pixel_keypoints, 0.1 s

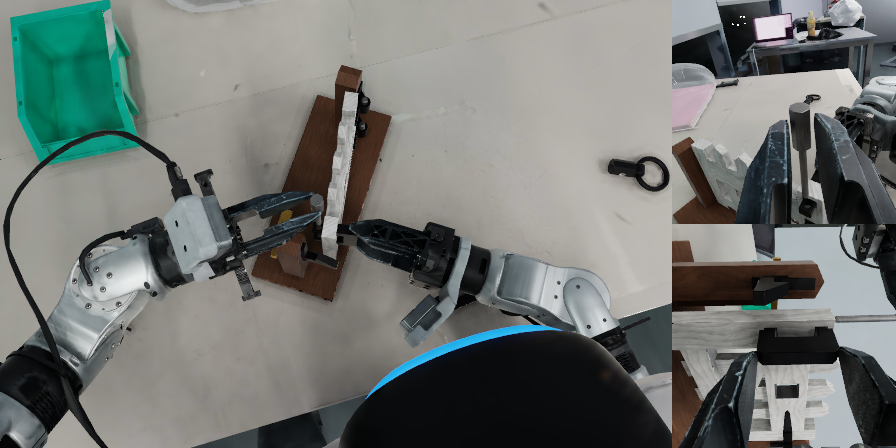R 24 12 590, -95 -29 8, 0 -28 -96, 45. L -27 -14 499, 93 -36 8, 36 92 -14, 11. Camera 675, 0 -28 -96

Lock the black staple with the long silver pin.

R636568500523521464523513538 L339551507473494509465462506
